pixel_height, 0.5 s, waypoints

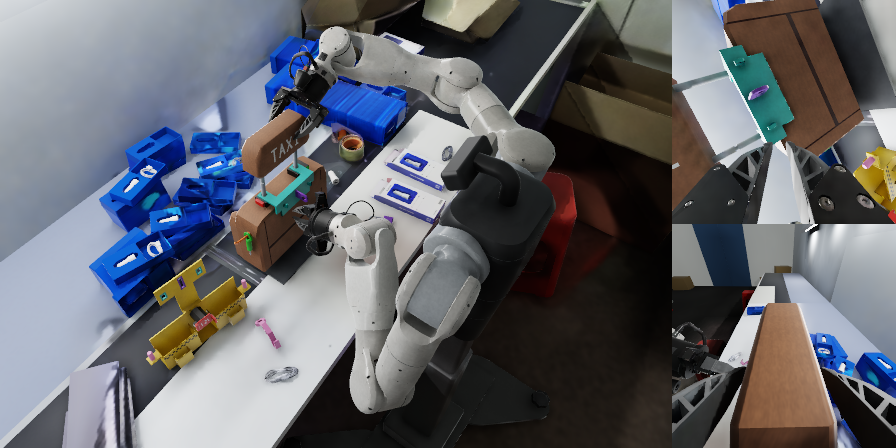R -129 829 993, -54 44 -71, -80 0 61, 82. L -103 971 839, -68 41 60, 1 83 -55, 16. Camera 1227, 0 77 64, 100 0 0

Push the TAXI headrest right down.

R285131398500500500501 L278213266535496436501
